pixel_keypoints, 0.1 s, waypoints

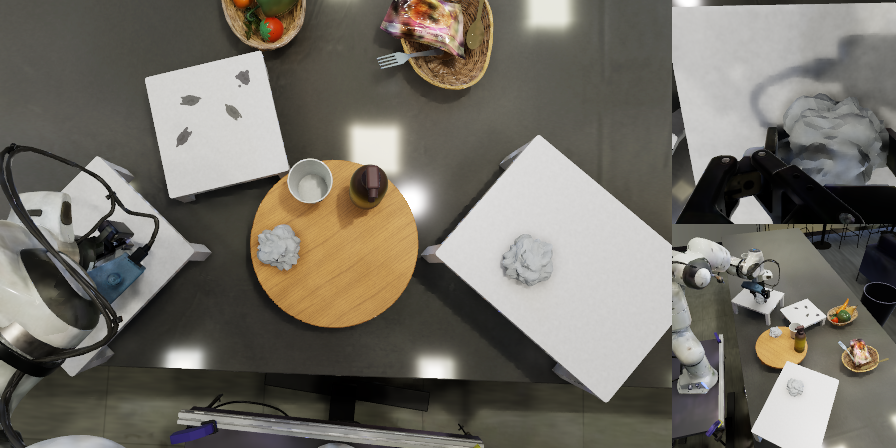R -378 60 781, 1 8 100, -71 71 -5, 78. Camera 899, -1 -8 -100

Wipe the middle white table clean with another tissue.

R254540513306525509280561512
